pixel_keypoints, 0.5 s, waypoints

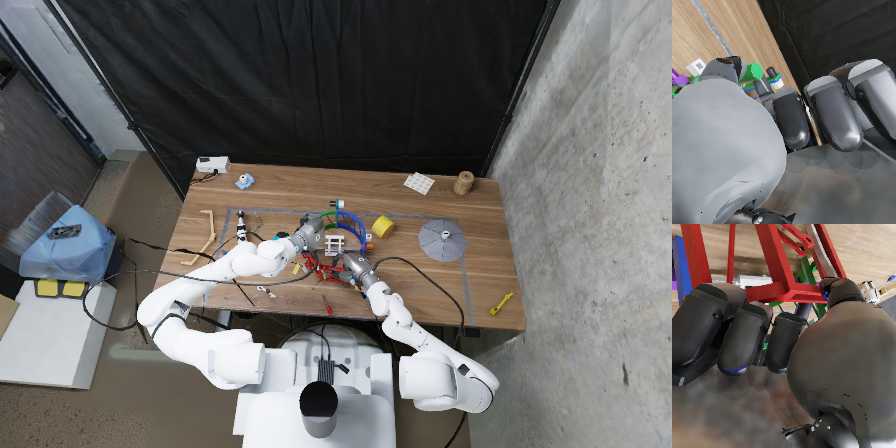R -8 166 1342, -49 37 79, -16 85 -49, 15, tips -69 -150 228, -67 -173 228, -31 -138 134, -12 -143 127, 7 -146 125. L -112 12 1243, -42 -40 82, 88 -41 25, 11, tips -48 160 217, -49 181 218, -18 147 127, 0 153 117, 17 159 112. Camera 1378, 1 -51 -86

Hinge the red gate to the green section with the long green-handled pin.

R515551505499561501497568506t500500500l500500500 L481528500471503499465507501r500500500
